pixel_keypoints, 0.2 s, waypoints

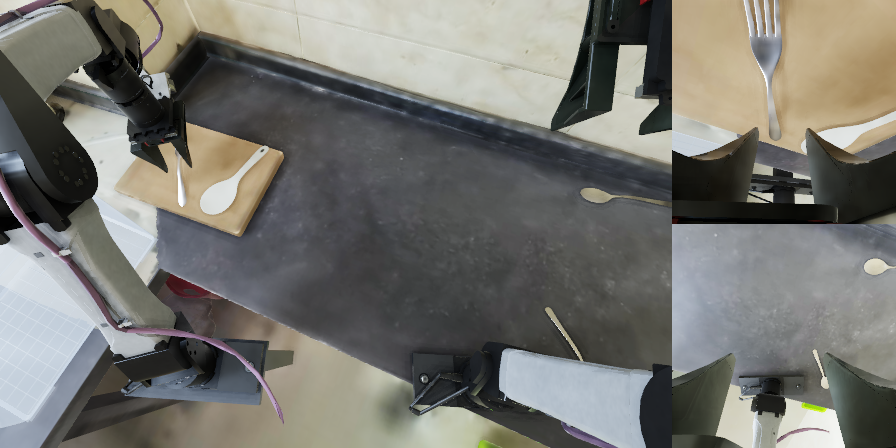R 277 -110 306, 6 -7 100, 100 6 -6, 87. L -319 -124 595, 5 40 92, 97 -22 4, 45. Camera 548, -4 -39 -92

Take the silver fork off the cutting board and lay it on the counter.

L301345510354405508325414508
